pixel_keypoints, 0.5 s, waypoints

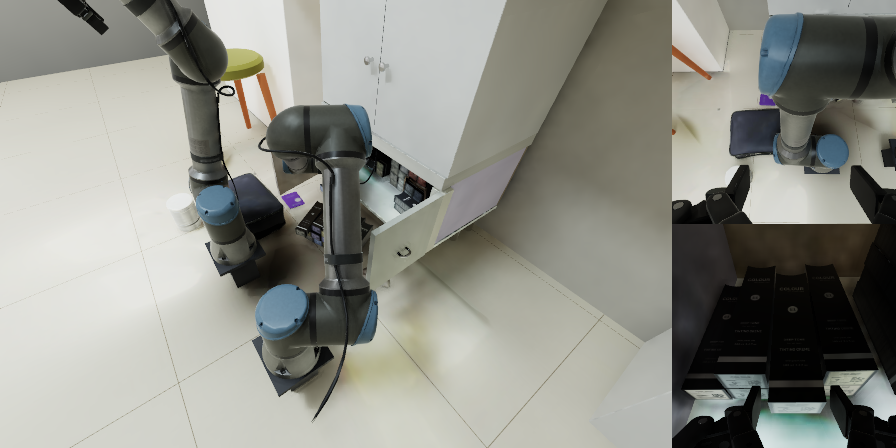R 148 -276 1296, 61 16 77, 57 59 -58, 64. L -496 -419 622, 41 41 81, 57 59 -58, 87. Camera 938, 0 -70 -71

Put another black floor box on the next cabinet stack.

R506401471516408474528421473 L199126500
